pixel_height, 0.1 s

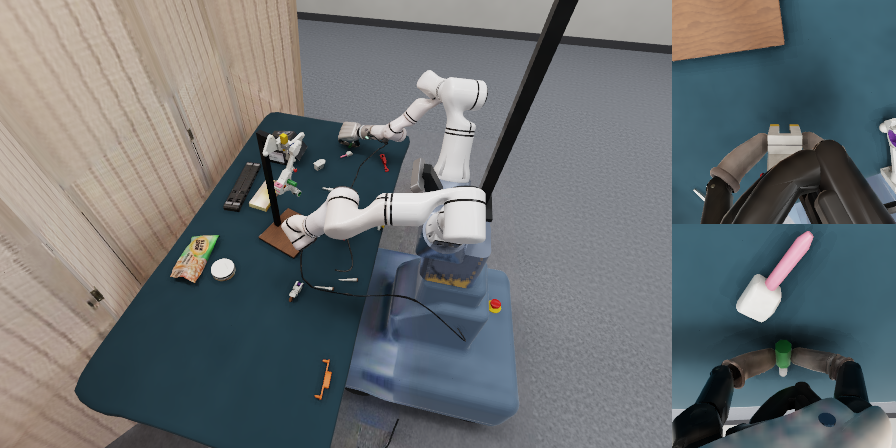R 63 1047 1346, 15 90 40, -93 0 37, 12, tips 14 97 113, 5 113 148, -8 77 94, -25 82 78, -43 76 77. L -4 976 824, 2 100 -2, 67 0 75, 23, tips 18 95 116, 44 116 141, 34 76 79, 51 74 70, 61 81 51. Camera 1053, 0 76 64, 100 0 0

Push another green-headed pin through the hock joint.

R351143020500500500488t500500500l500500500 L336224077500500500477t500500500i500500500m500500500
